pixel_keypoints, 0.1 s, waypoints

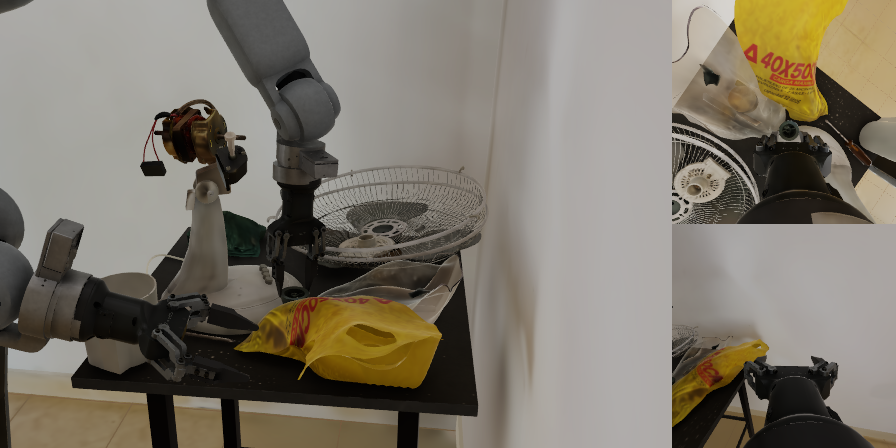R -89 140 817, 96 26 10, 0 37 -93, 102. L -68 106 1214, -6 95 30, -88 9 -47, 48. Camera 618, 0 -93 -38

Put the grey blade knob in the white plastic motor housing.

L472460495461568502473566486
